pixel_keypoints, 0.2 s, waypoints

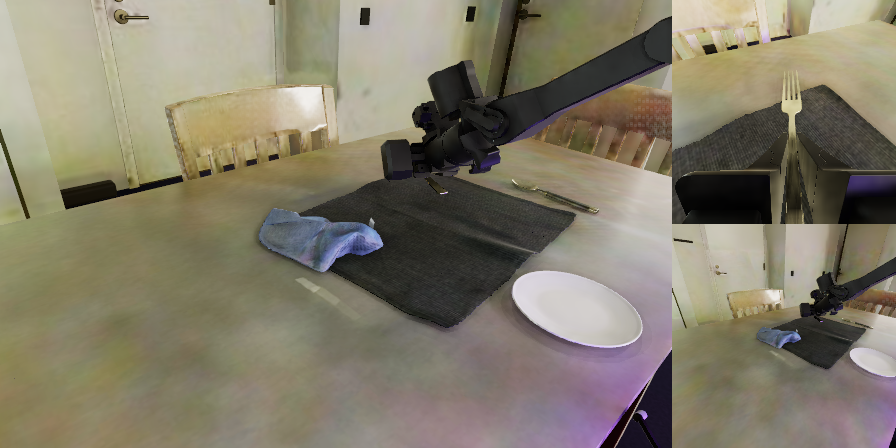R 151 -102 786, -23 10 97, 97 -10 24, 6. Camera 331, 3 -88 -47

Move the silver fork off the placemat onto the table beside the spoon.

R625390499585417500596415498
